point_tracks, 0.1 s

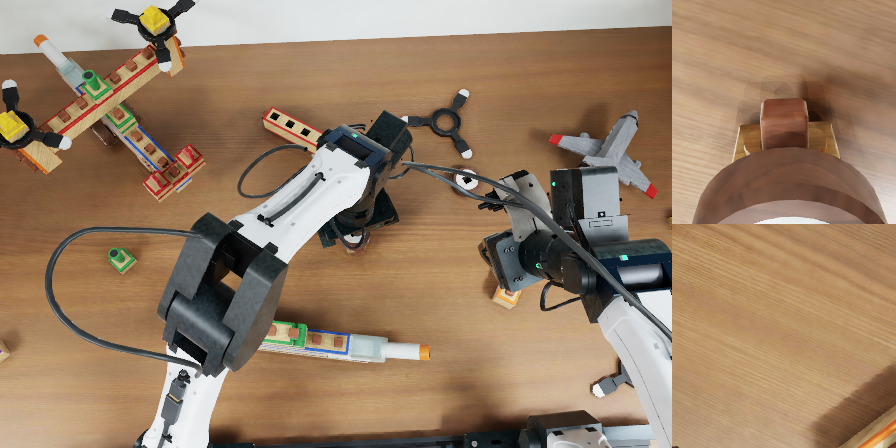R 226 28 753, -23 -6 97, 91 -37 19, 55. L 31 7 890, 1 36 93, 93 -34 12, 77. Camera 893, -1 -36 -93
0: (557.7, 254.2, 0.637)
1: (479.6, 254.9, 0.746)
2: (526.7, 234.2, 0.760)
10: (357.3, 198.0, 0.778)
11: (383.8, 218.1, 0.896)
12: (327.1, 239.0, 0.884)

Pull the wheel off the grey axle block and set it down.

0: (557.8, 254.2, 0.637)
1: (479.3, 255.0, 0.746)
2: (527.0, 234.0, 0.761)
10: (355.7, 203.7, 0.791)
11: (381.6, 223.7, 0.909)
12: (325.1, 244.3, 0.896)
